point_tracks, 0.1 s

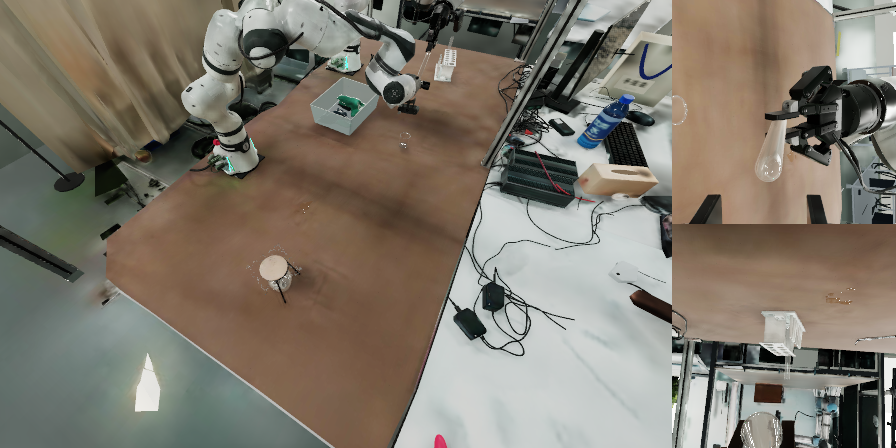R 339 -595 1118, 43 -47 77, -90 -31 32, 18. L 399 -770 1147, -37 92 -13, -26 -24 -94, 49. Camera 850, -1 -58 -81
0: (410.5, 84.1, 1.026)
1: (421.4, 82.7, 1.112)
2: (412.3, 81.4, 1.124)
10: (437.8, 21.8, 1.162)
11: (429.4, 37.5, 1.114)
12: (428.4, 51.5, 1.179)

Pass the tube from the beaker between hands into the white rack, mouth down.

0: (410.5, 84.1, 1.026)
1: (419.2, 82.4, 1.115)
2: (414.5, 81.7, 1.121)
10: (438.6, 28.9, 1.155)
11: (429.9, 44.7, 1.106)
12: (428.6, 58.6, 1.171)
